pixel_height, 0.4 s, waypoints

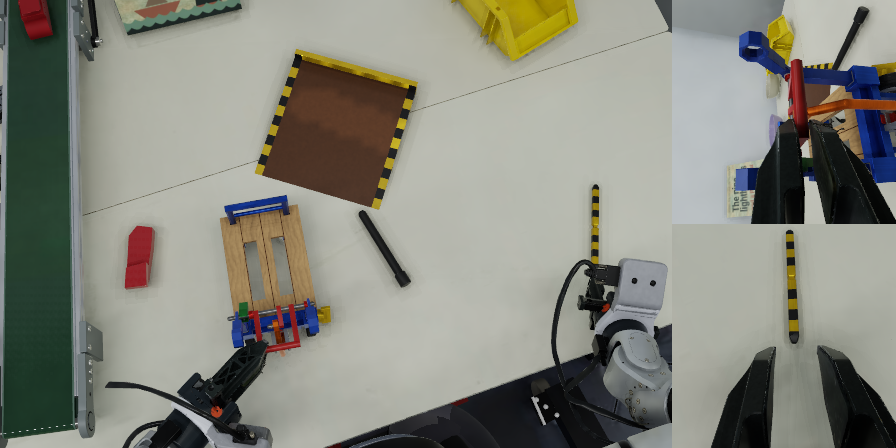R 337 899 245, 10 61 79, 99 1 -14, 23. L -83 806 142, 62 16 77, 4 97 -23, 7. Camera 947, 0 94 34, 100 0 0

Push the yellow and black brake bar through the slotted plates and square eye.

R599268016500500500500 L259351141501501500493
